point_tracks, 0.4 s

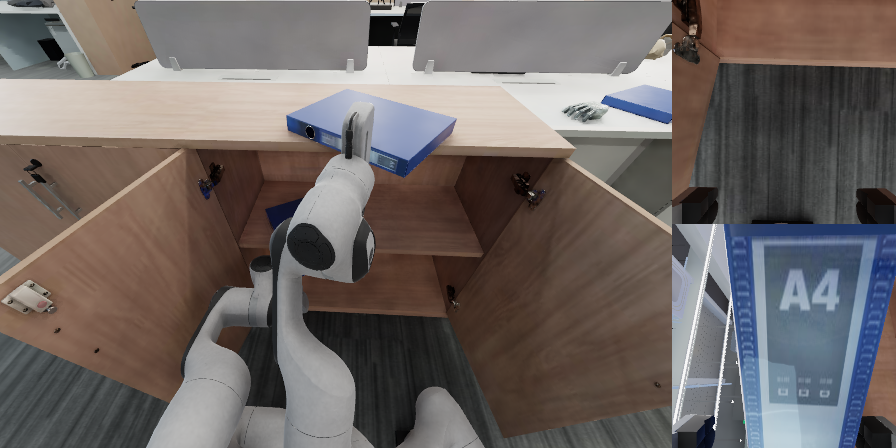R 61 -156 511, 33 -67 66, 1 70 71, 78. L -191 306 870, 1 72 70, 100 2 -3, 78. Camera 1168, 0 -70 -71
0: (348.2, 179.6, 0.432)
1: (368.2, 122.5, 0.476)
2: (364.3, 167.4, 0.546)
10: (274.4, 294.8, 0.786)
11: (294.7, 313.4, 0.869)
12: (266.4, 312.6, 0.871)

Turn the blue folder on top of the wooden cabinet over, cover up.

0: (347.6, 181.4, 0.432)
1: (367.5, 124.1, 0.476)
2: (363.7, 168.8, 0.546)
